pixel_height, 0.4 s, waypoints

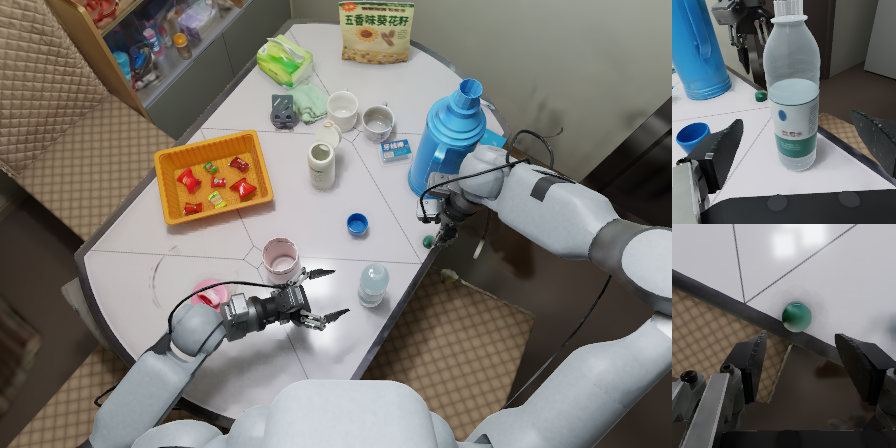R 245 1076 400, -7 100 1, 13 0 99, 55. L 21 1010 247, 90 30 32, 34 0 -94, 82. Camera 1147, 1 93 37, 100 -1 0

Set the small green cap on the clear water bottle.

R429240016500500500499 L341291137500500500499
